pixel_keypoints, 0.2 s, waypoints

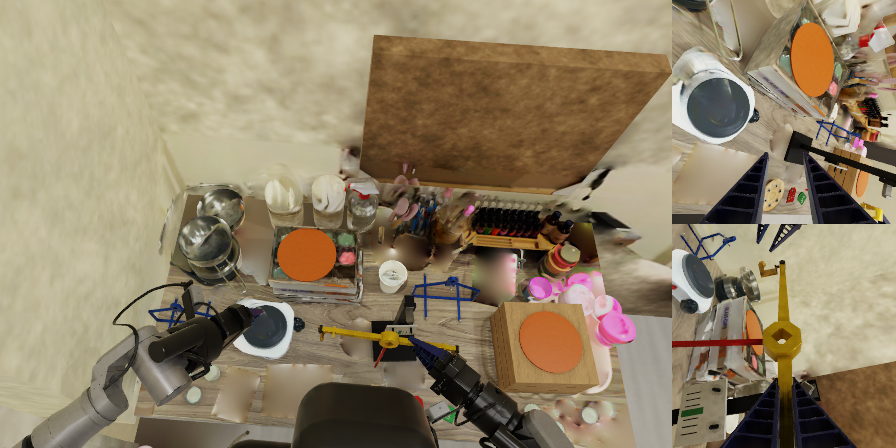R 158 248 1053, -79 -54 28, 14 -61 -78, 13. L -174 197 1079, 42 -15 89, 66 -63 -42, 34. Camera 1301, 2 -48 -88

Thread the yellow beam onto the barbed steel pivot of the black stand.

R646721495592677487594672494 L384666500428624499411648501
